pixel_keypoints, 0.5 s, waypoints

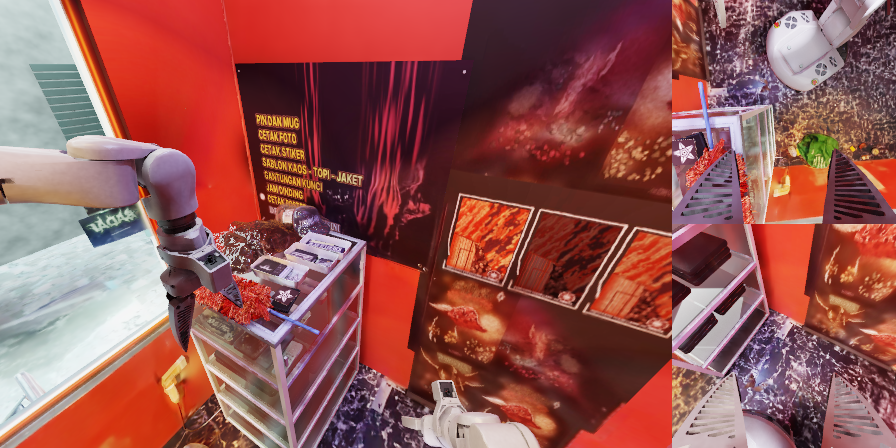R 254 551 758, -1 52 85, 100 2 0, 119. L -259 209 572, 1 87 50, -56 41 -71, 119. Base. Camera 644, 0 -87 -50

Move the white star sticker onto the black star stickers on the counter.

R605801500566792500614794500 L363583500 B522490501
